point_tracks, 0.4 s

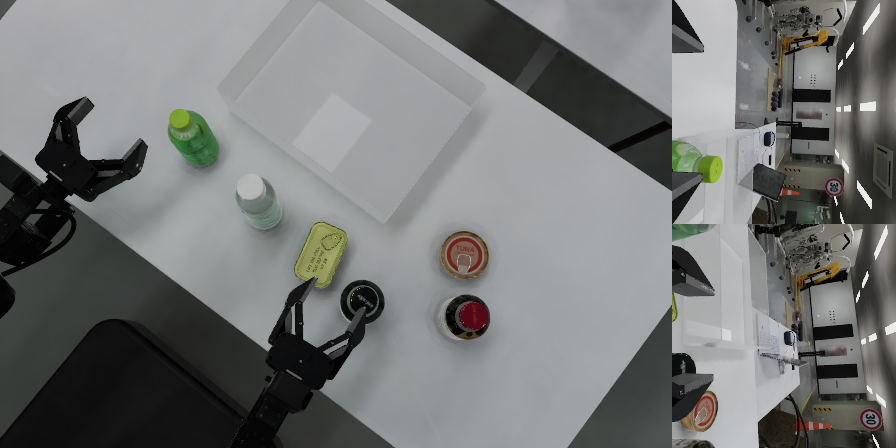R 1 98 854, 50 -81 30, 85 53 1, 69. L -308 -150 909, 61 -77 18, 79 59 -13, 96. Camera 1027, 0 -18 -98
0: (289.7, 377.1, 0.818)
1: (308.2, 280.1, 0.853)
2: (364.8, 315.1, 0.854)
10: (61.8, 183.0, 0.887)
11: (150.4, 142.1, 0.901)
12: (89.2, 95.5, 0.916)

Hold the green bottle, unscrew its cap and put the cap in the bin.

0: (259.6, 353.1, 0.795)
1: (276.9, 257.8, 0.846)
2: (333.5, 289.9, 0.844)
10: (64.7, 200.3, 0.905)
11: (157.4, 172.8, 0.930)
12: (104.1, 120.2, 0.945)
